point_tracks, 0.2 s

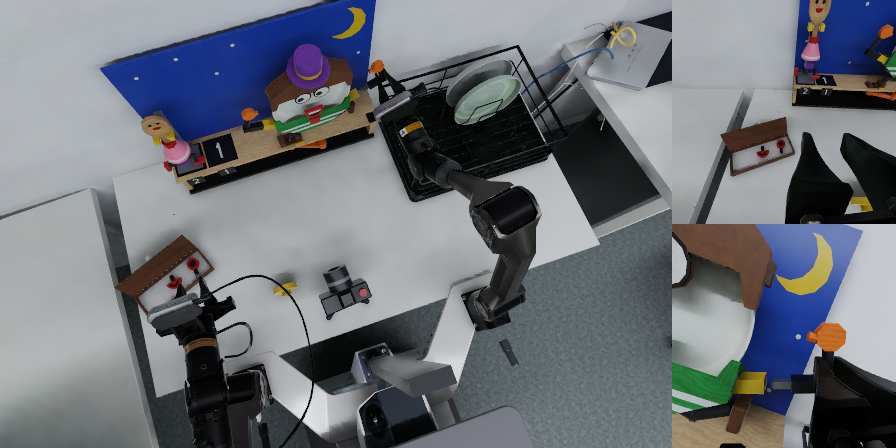R 105 -335 948, -43 -90 12, 87 -45 -23, 11. L -279 122 814, -33 -67 67, 93 -35 11, 35. Camera 1080, 0 -28 -96
0: (406.0, 122.1, 0.933)
1: (376.2, 79.8, 0.951)
2: (388.3, 72.7, 0.944)
10: (199.7, 339.3, 0.734)
11: (206.4, 281.7, 0.818)
12: (179.0, 292.0, 0.811)

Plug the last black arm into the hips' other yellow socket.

0: (404.8, 122.6, 0.931)
1: (376.9, 79.4, 0.949)
2: (384.7, 74.7, 0.945)
10: (199.6, 339.2, 0.734)
11: (206.5, 281.5, 0.817)
12: (179.0, 291.9, 0.811)
